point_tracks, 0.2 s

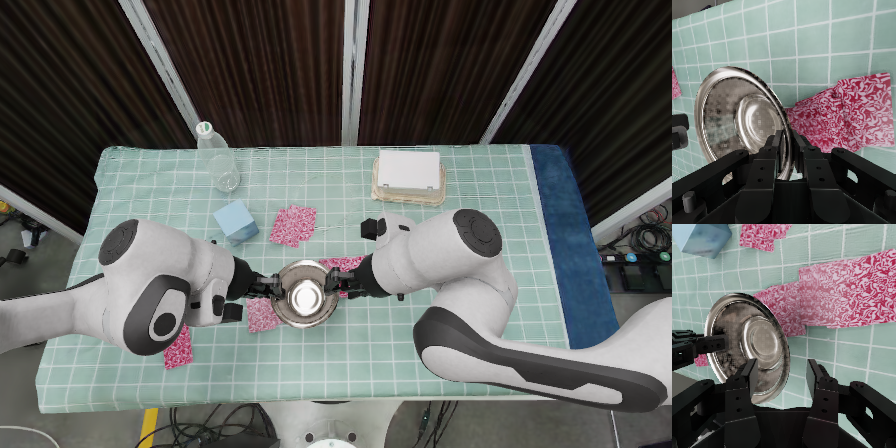R 12 125 763, -51 35 79, 86 21 46, 44. L -118 135 792, 52 34 78, -85 20 48, 8. Camera 892, 0 -39 -92
0: (380.5, 274.4, 0.669)
1: (327.7, 288.3, 0.748)
2: (356.8, 293.0, 0.778)
10: (231.1, 278.6, 0.698)
11: (270.0, 294.0, 0.798)
12: (281.3, 292.3, 0.785)

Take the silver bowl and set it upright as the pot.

0: (376.8, 277.1, 0.680)
1: (325.3, 290.3, 0.760)
2: (354.1, 294.8, 0.789)
10: (231.1, 278.7, 0.698)
11: (271.6, 293.8, 0.796)
12: (279.7, 292.6, 0.787)
